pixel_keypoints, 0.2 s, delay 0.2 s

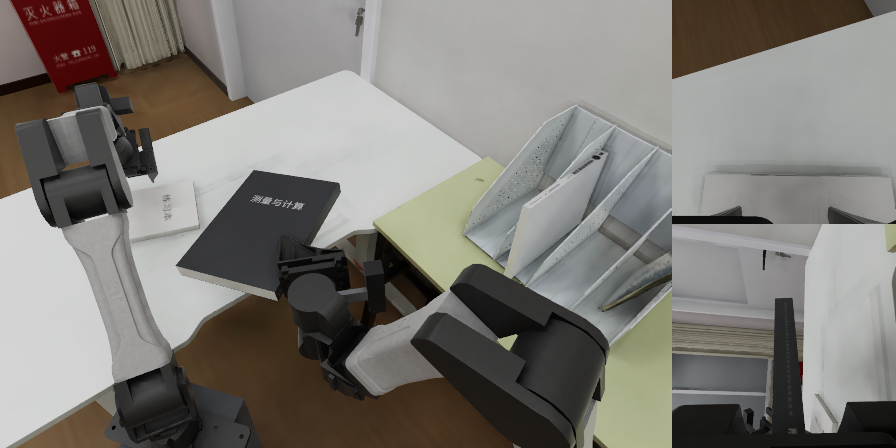R -82 37 698, -10 -69 72, 12 71 69, 21. L -446 -92 950, -20 12 97, 95 -21 22, 74. Camera 716, 2 -66 -75

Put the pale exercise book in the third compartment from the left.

R479591426476493449480507429 L284418500
